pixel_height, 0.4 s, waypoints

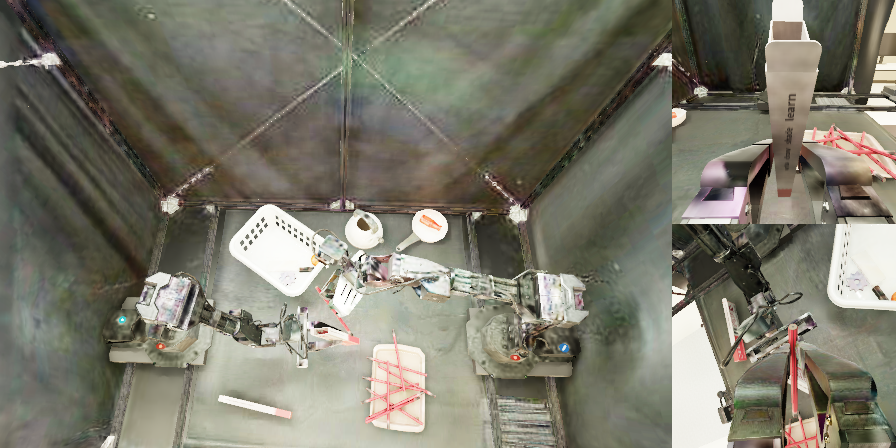R -28 884 259, -65 76 2, 39 32 86, 3. L 5 1092 202, 100 5 1, 1 0 -100, 16. Camera 1234, 0 90 44, 100 0 0

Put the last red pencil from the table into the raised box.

R293310403538458515497 L338337141500500500484
